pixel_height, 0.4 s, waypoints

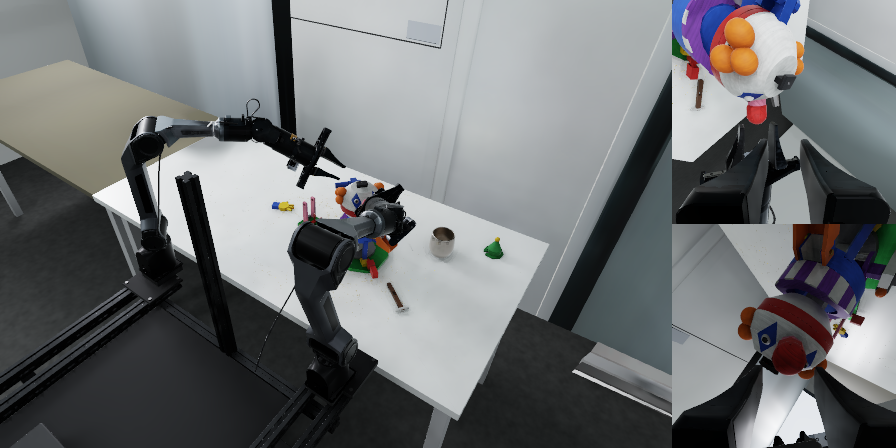R 92 700 935, -13 48 87, -76 52 -40, 42. L 7 632 988, 86 51 -2, 44 -72 54, 27. Camera 948, 0 63 77, 100 -1 0

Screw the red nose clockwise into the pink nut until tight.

R375201267501502502500 L337171316500500500499
